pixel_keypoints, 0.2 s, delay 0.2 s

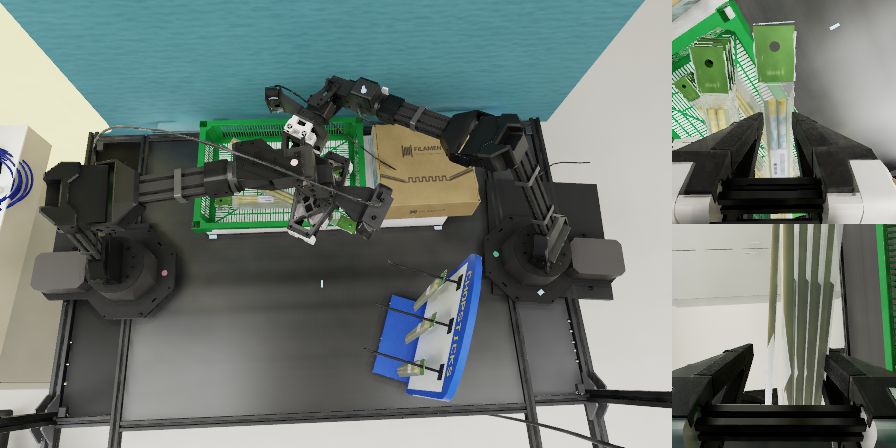R -97 -93 877, -48 86 -16, 7 22 97, 45. L -20 -21 828, 8 31 95, -44 86 -24, 21. Camera 1032, 0 -33 -95

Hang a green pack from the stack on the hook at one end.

R480352500447422507453435495 L490480473514514474518497464
